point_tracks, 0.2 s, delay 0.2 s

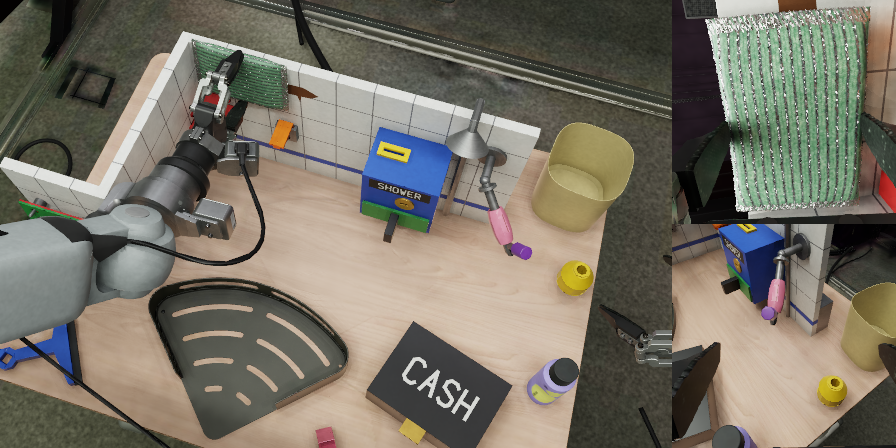R 329 65 790, -51 -42 75, 81 -54 25, 100. L -127 -197 952, 32 -78 53, -4 55 83, 80. Camera 994, 0 -43 -90
0: (731.8, 340.4, 0.700)
1: (592.9, 312.7, 0.775)
2: (668.8, 252.3, 0.805)
10: (203.9, 141.8, 0.888)
11: (243.8, 103.1, 0.994)
12: (238.3, 48.9, 0.910)

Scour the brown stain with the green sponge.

0: (731.7, 340.6, 0.700)
1: (592.8, 313.0, 0.775)
2: (668.6, 252.6, 0.805)
10: (227.3, 148.4, 0.884)
11: (264.0, 103.8, 0.981)
12: (261.3, 60.7, 0.914)
